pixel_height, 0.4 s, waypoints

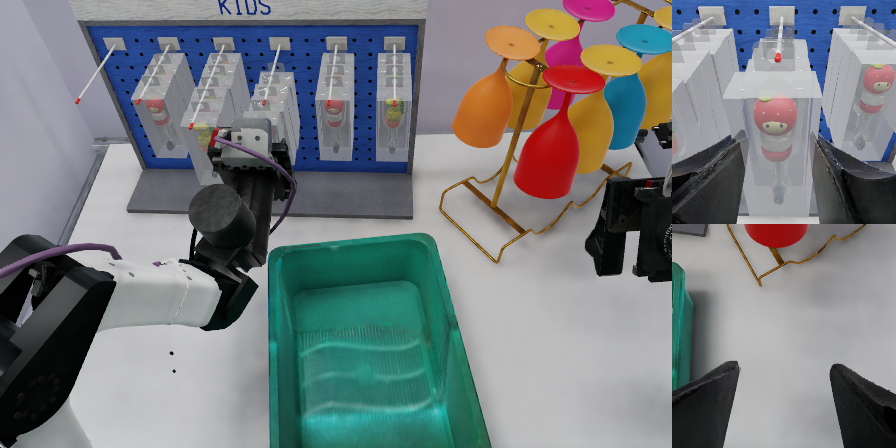R 302 477 373, -6 53 85, 100 1 6, 65. L -123 501 580, 6 -25 97, 100 0 -6, 47. Camera 751, -3 76 65, 100 4 0

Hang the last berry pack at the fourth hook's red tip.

R629239274500500499501 L266143245499500500488
